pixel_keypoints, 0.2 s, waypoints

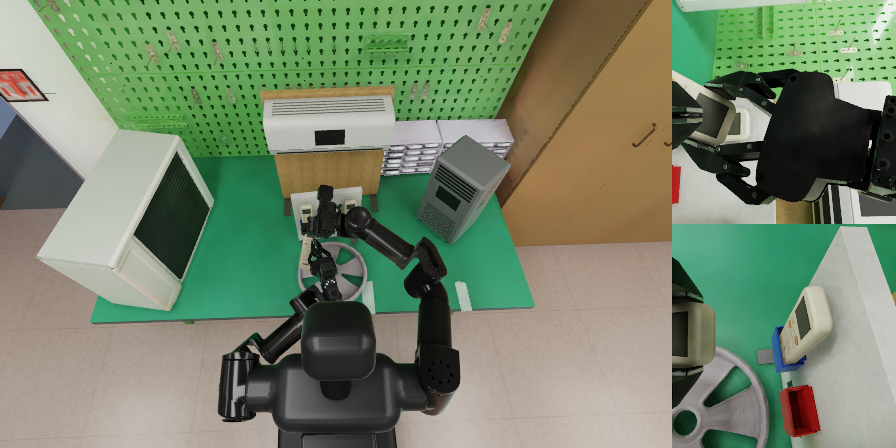R -90 31 1278, -32 23 92, 95 15 29, 46. L -79 69 1265, -32 -84 44, 94 -25 21, 0. Camera 1394, 0 -52 -86

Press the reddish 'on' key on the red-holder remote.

R485502500473512505478514495 L488571501481526501476528501
